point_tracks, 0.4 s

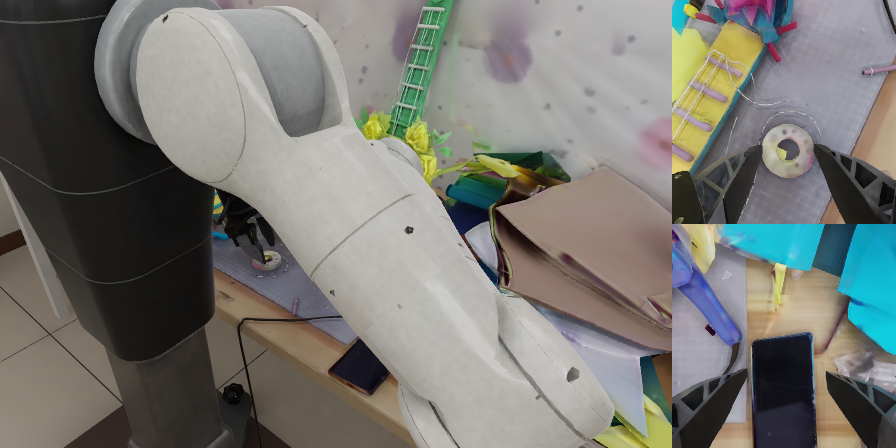R 90 137 772, 17 71 68, 77 33 -54, 74. L -133 46 939, 28 82 49, -23 56 -80, 48. Camera 579, 0 -84 -54
0: (386.9, 261.6, 0.690)
1: (370.1, 301.3, 0.797)
2: (422.0, 327.6, 0.746)
10: (239.5, 193.4, 0.880)
11: (257.5, 260.2, 0.911)
12: (270.1, 238.2, 0.966)

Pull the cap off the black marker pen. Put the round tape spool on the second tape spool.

0: (399.5, 192.2, 0.719)
1: (389.7, 237.6, 0.827)
2: (433.4, 259.6, 0.774)
10: (243.7, 149.4, 0.932)
11: (268.9, 209.9, 0.964)
12: (277.7, 198.5, 0.998)
